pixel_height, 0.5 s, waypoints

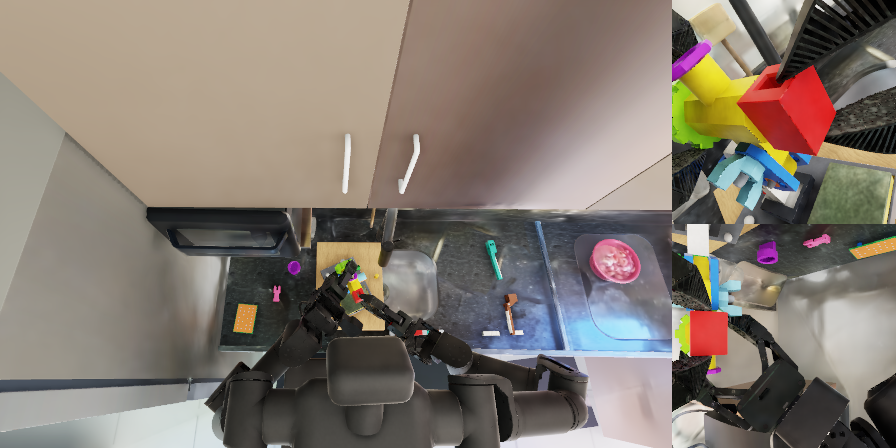R 91 1133 224, -81 2 58, 0 -100 3, 40. L 39 1136 328, 28 59 75, -66 69 -30, 66. Camera 1347, 1 92 39, 100 -1 0

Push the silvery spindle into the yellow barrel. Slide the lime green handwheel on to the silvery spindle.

R362297215500500500460 L346267210500501499511
